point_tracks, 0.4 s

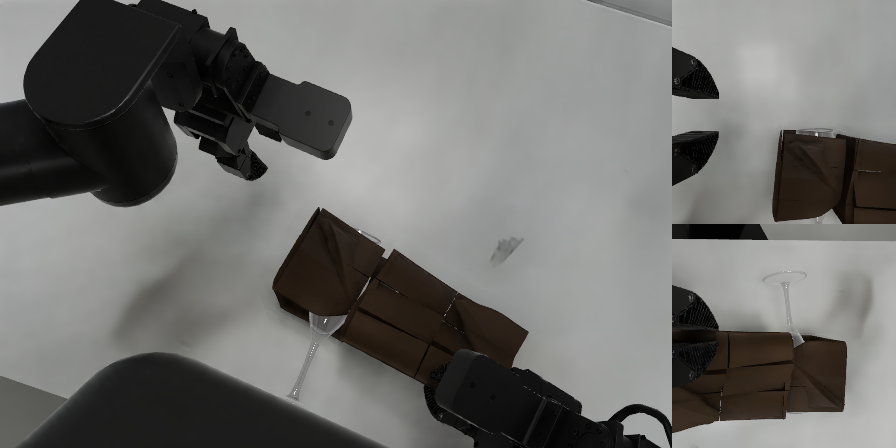R 107 164 801, -43 -6 90, 47 -87 16, 9. L -79 -81 841, 16 23 96, -41 90 -15, 30. Camera 966, 0 -18 -98
0: (518.8, 421.7, 0.693)
1: (435.9, 400.5, 0.799)
2: (449.0, 374.3, 0.804)
10: (228.3, 104.7, 0.726)
11: (251.1, 168.2, 0.838)
12: (271.3, 126.5, 0.845)

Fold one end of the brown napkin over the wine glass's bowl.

0: (453.7, 385.2, 0.682)
1: (379.0, 363.7, 0.788)
2: (388.2, 345.6, 0.791)
10: (198.8, 82.5, 0.726)
11: (225.8, 148.7, 0.838)
12: (246.0, 106.8, 0.845)
